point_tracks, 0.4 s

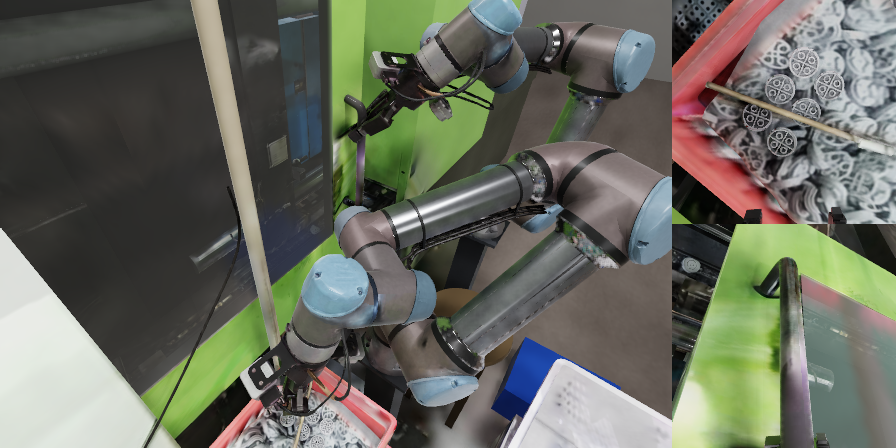R 41 -185 702, -69 46 55, -16 64 -75, 21. L -91 299 614, -31 75 59, 16 65 -74, 39. Camera 780, 0 -76 -64
0: (403.9, 92.2, 0.636)
1: (357.4, 127.8, 0.717)
2: (355.0, 136.8, 0.687)
10: (301.6, 358.3, 0.543)
11: (285.3, 411.1, 0.592)
12: (283.7, 377.0, 0.636)

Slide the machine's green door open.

0: (349.3, 118.3, 0.549)
1: (299.0, 161.3, 0.614)
2: (299.3, 173.7, 0.583)
10: (298.6, 363.9, 0.544)
11: (284.5, 417.6, 0.592)
12: (282.2, 383.6, 0.636)
